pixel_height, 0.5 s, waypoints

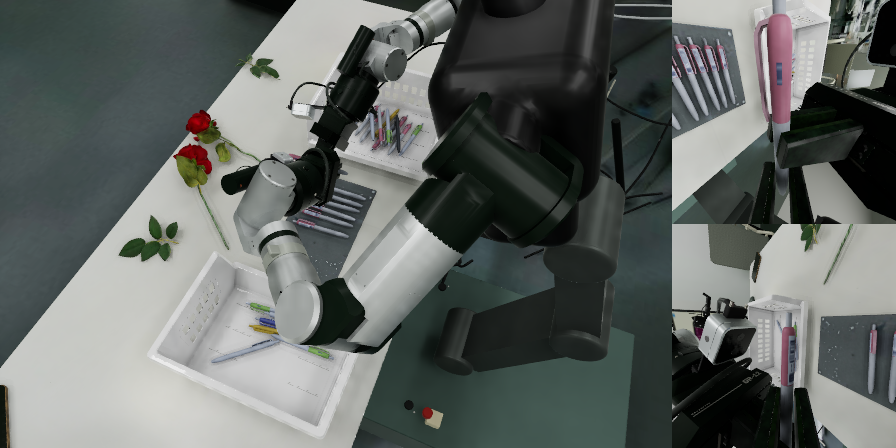R -36 773 665, -49 57 -65, 23 81 54, 10. L 0 772 639, 49 52 70, 20 -85 49, 10. Camera 1007, 0 84 55, 100 0 0

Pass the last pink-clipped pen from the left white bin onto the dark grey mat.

R318162234500500500490 L334172239500500500536
